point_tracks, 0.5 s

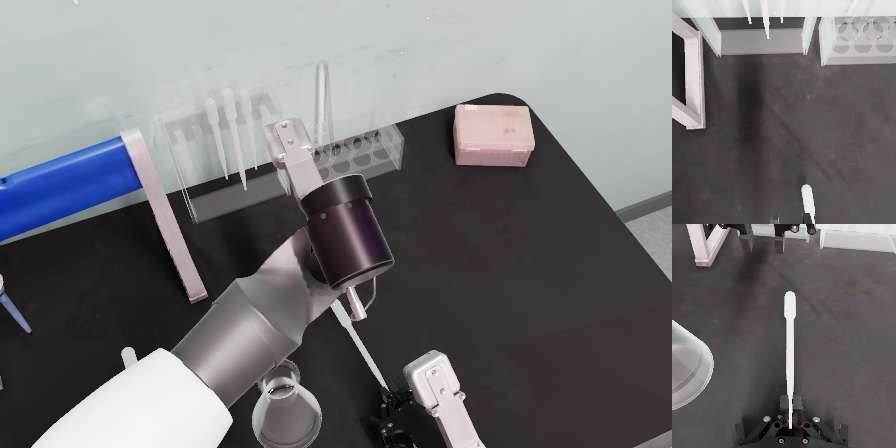R 69 213 793, -43 -32 84, 86 -42 28, 3. L -19 81 769, -12 27 95, 92 -34 21, 23. Camera 796, 0 -56 -83
0: (446.9, 455.2, 0.692)
1: (383.4, 399.5, 0.790)
2: (398.9, 390.3, 0.796)
10: (331.3, 270.9, 0.654)
11: (336.9, 284.7, 0.773)
12: (303.8, 297.7, 0.764)

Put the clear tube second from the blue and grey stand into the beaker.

0: (462.5, 490.3, 0.673)
1: (397.7, 427.9, 0.773)
2: (411.5, 419.8, 0.778)
10: (354.3, 283.2, 0.674)
11: (357.2, 301.6, 0.791)
12: (325.3, 315.7, 0.780)
